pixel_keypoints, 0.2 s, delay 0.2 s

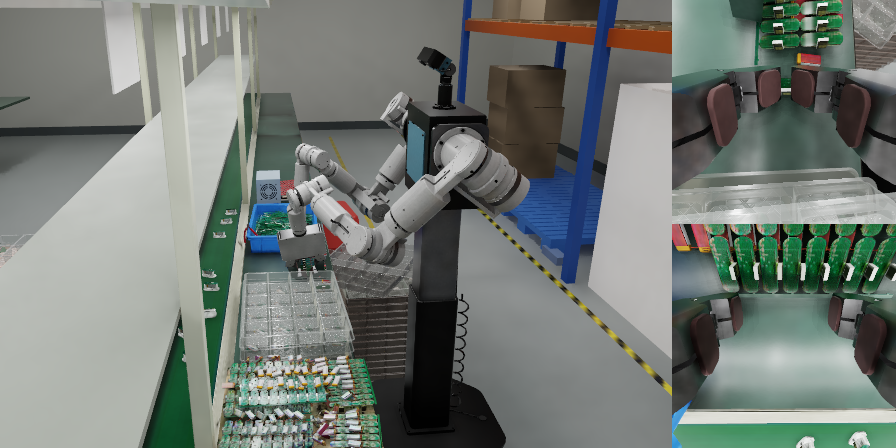R -161 156 2309, -9 94 33, 7 34 -94, 101. L -100 197 2174, 6 61 79, 99 -15 4, 15. Camera 955, 0 -94 -34

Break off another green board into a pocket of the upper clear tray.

R461517500459550500459569500 L468543492478571493465573493
